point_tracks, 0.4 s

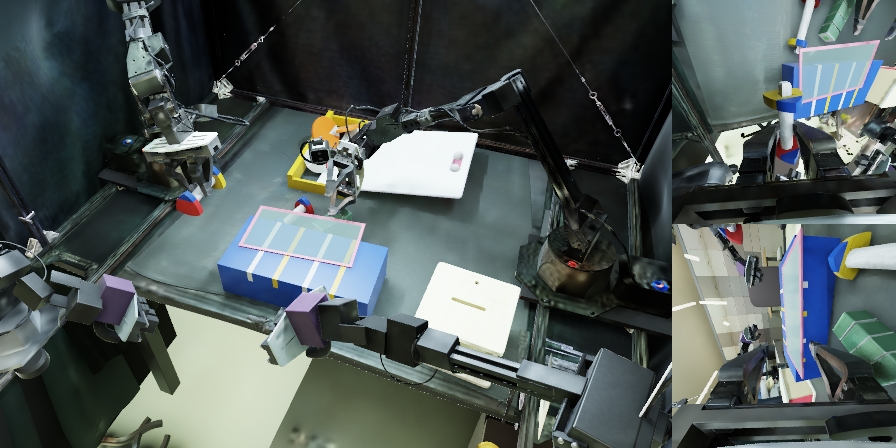R -11 -46 1048, -47 74 -49, 9 59 81, 62. L -258 -61 963, 28 78 56, 90 -2 -43, 16. Camera 800, 0 -73 -68
0: (356.5, 162.8, 1.106)
1: (328.7, 189.3, 1.015)
2: (332.4, 213.9, 1.081)
10: (171.9, 137.0, 0.896)
11: (208.5, 191.6, 0.955)
12: (193.4, 192.5, 0.971)

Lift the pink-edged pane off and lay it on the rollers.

0: (352.6, 167.6, 1.097)
1: (324.1, 194.8, 1.005)
2: (328.0, 219.2, 1.071)
10: (171.8, 136.9, 0.896)
11: (205.1, 191.8, 0.959)
12: (196.8, 192.3, 0.967)
